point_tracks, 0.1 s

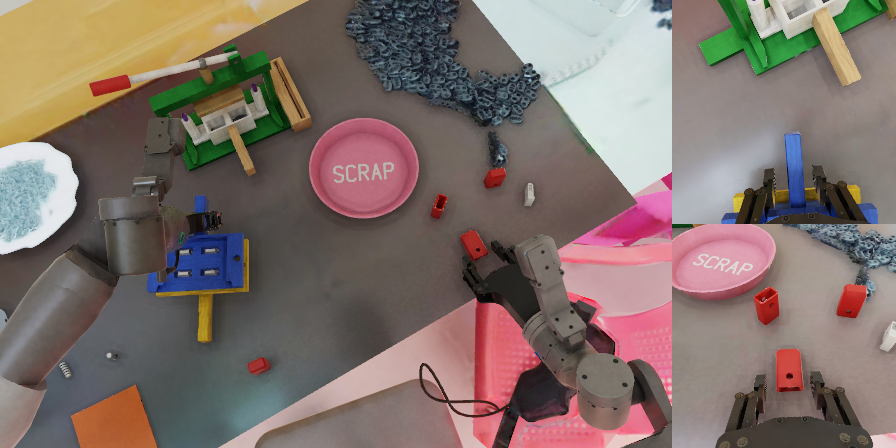R 217 48 847, -35 -57 74, 90 -43 9, 42. L -203 -6 841, 3 -8 100, 100 -6 -3, 36. Camera 855, -6 -32 -95
0: (532.2, 312.3, 0.758)
1: (464.6, 265.6, 0.844)
2: (501.6, 247.3, 0.850)
10: (171.4, 226.4, 0.722)
11: (216.1, 218.7, 0.840)
12: (177.9, 220.8, 0.842)

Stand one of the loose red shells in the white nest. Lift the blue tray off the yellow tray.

0: (530.0, 309.6, 0.765)
1: (463.5, 263.4, 0.852)
2: (499.8, 245.5, 0.857)
10: (174.1, 227.1, 0.730)
11: (218.4, 219.6, 0.848)
12: (180.5, 221.8, 0.850)
